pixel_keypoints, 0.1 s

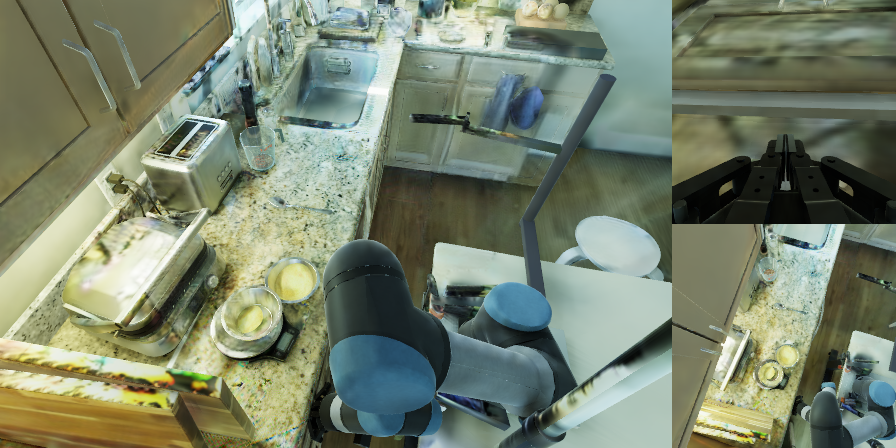R -62 449 916, -53 36 77, -28 78 -56, 1. Camera 873, 0 -66 -75

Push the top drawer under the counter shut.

R506762483487762489483786477
